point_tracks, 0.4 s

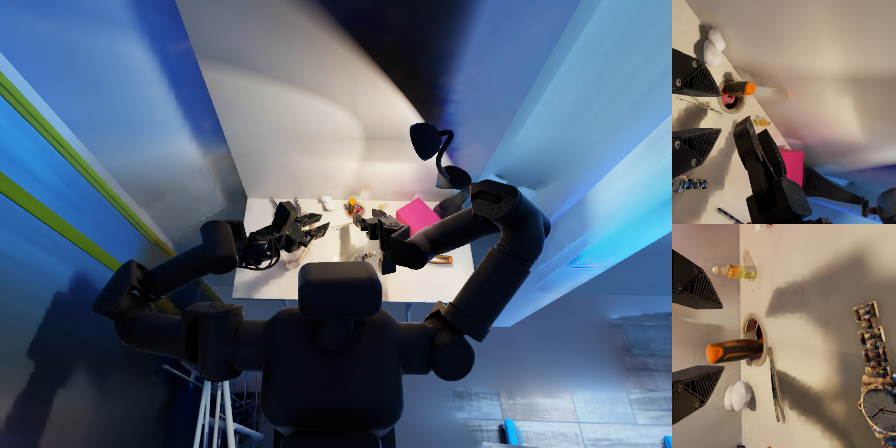R 96 -32 1256, -26 -32 91, -96 16 -22, 52. L -42 -5 1145, 66 -26 71, 65 67 -36, 29. Camera 1173, 0 -47 -88
0: (378.2, 226.3, 1.147)
1: (375.5, 212.6, 1.264)
2: (354.7, 216.1, 1.249)
10: (292.6, 233.8, 1.060)
11: (327.4, 228.0, 1.136)
12: (316.9, 217.0, 1.153)

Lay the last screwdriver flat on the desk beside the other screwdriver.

0: (370.9, 227.7, 1.184)
1: (367.8, 210.8, 1.296)
2: (347.8, 217.7, 1.284)
10: (292.7, 233.7, 1.060)
11: (327.4, 227.9, 1.136)
12: (316.8, 217.0, 1.154)
